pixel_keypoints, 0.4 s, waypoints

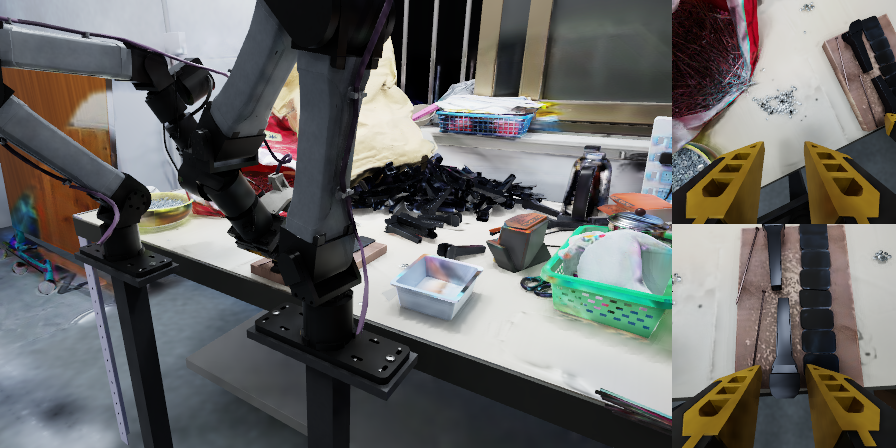R -96 54 735, 35 62 71, 80 20 -57, 40. L -241 -98 873, 44 74 51, 49 28 -83, 35. Camera 337, 0 -94 -33

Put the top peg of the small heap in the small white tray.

R410421485425497479453499497 L346353500386433497379425503
